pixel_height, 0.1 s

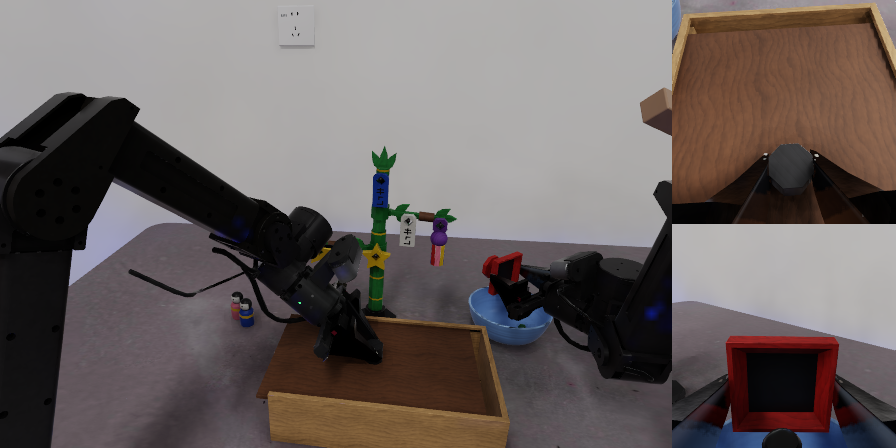R 288 367 679, -53 0 85, 85 -1 53, 62. L 50 394 516, 74 67 -11, -15 0 -99, 24. Camera 478, 0 38 93, 100 0 0

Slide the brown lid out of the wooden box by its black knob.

R508275111500500500490 L337347084500500501486
